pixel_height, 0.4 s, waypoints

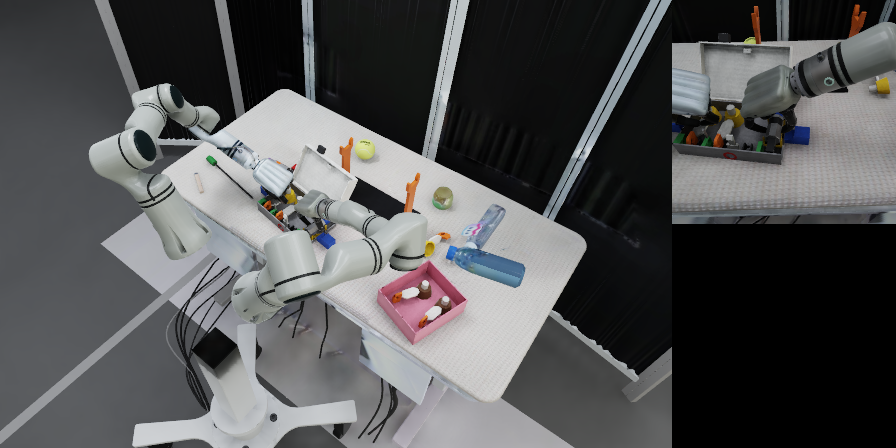R -57 1123 913, -3 97 -22, -70 14 70, 29, tips -16 96 111, -32 121 134, -29 87 77, -41 86 60, -60 81 54. L -170 1123 1024, -7 99 -9, 79 0 -62, 0, tips 12 98 101, 39 103 131, 36 84 80, 49 85 63, 64 81 53. Camera 1150, 0 77 64, 100 0 0

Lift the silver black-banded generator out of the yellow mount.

R314218073500500500471 L278199027500500500500i500501500
